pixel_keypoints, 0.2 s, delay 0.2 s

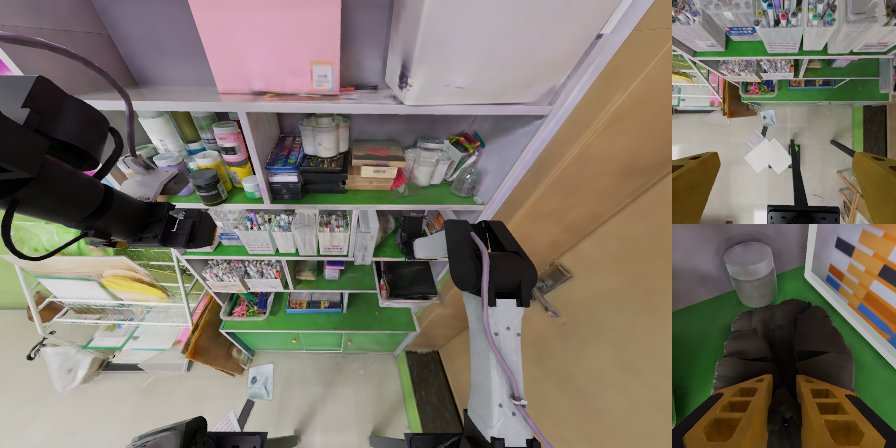R 307 54 782, 37 -10 93, 89 34 -31, 16. L -282 24 334, -2 35 94, 100 1 2, 94. Camera 610, 1 -74 -67

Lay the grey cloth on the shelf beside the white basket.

R574534477571526479575528485 L265477500
